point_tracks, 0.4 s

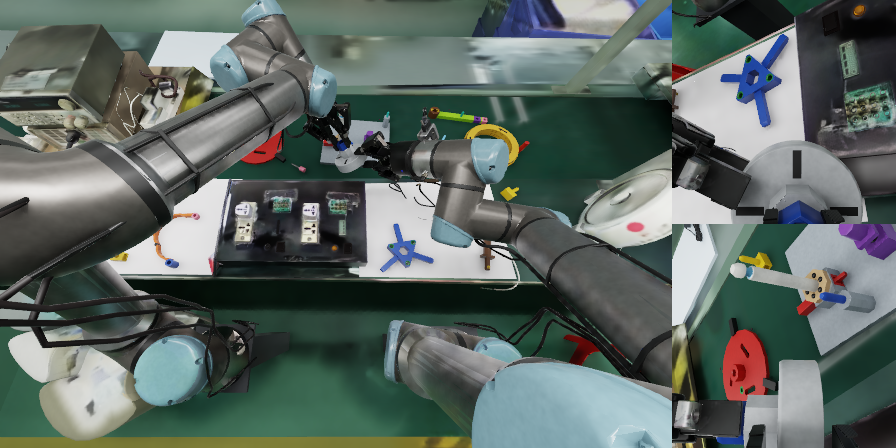R 72 -173 658, -63 -21 75, 53 59 61, 41. L 16 -212 664, 51 61 60, -82 14 56, 27. Camera 753, 0 -38 -93
0: (401.3, 158.6, 0.567)
1: (358.0, 148.9, 0.639)
2: (368.8, 166.2, 0.676)
10: (316.4, 102.5, 0.592)
11: (334.7, 146.3, 0.677)
12: (349.6, 140.7, 0.651)

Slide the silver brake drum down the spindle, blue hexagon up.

0: (412.9, 159.4, 0.545)
1: (366.8, 149.4, 0.617)
2: (377.4, 167.2, 0.654)
10: (316.4, 102.3, 0.592)
11: (338.8, 144.6, 0.670)
12: (345.1, 142.2, 0.659)
